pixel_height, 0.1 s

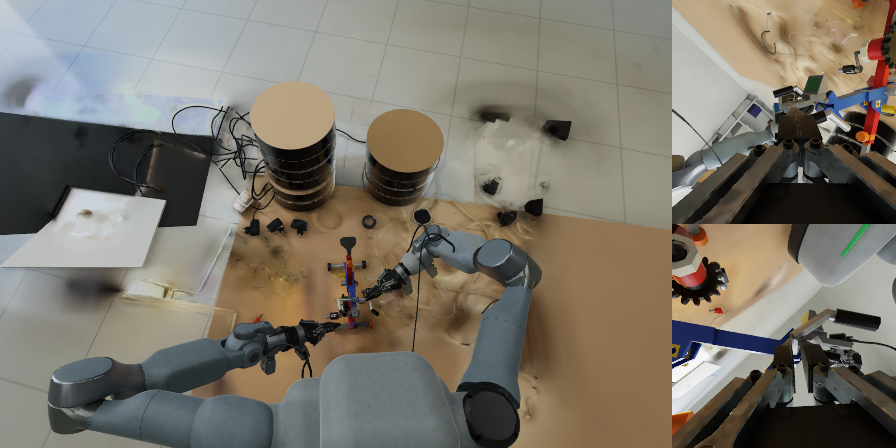R 98 1240 274, -79 26 -56, 28 -65 -70, 9. L 1 1173 179, 82 49 28, -56 61 56, 0. Camera 1517, 0 92 40, 100 0 0

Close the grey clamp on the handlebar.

R368298279501499491491 L338325344
